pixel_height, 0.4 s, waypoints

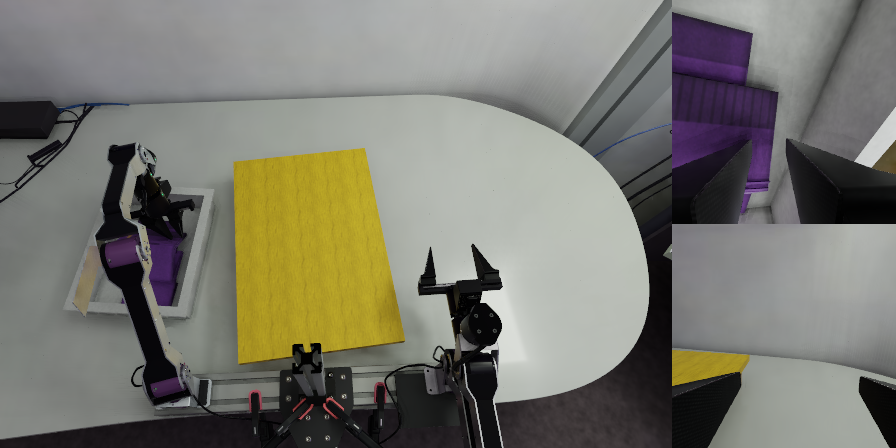R 253 795 353, -5 0 100, 100 -7 5, 89. L -405 945 463, 18 93 -31, 98 -14 16, 27. Camera 1004, 1 89 46, 100 -1 0

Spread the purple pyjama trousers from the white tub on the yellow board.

L175234060500500500473
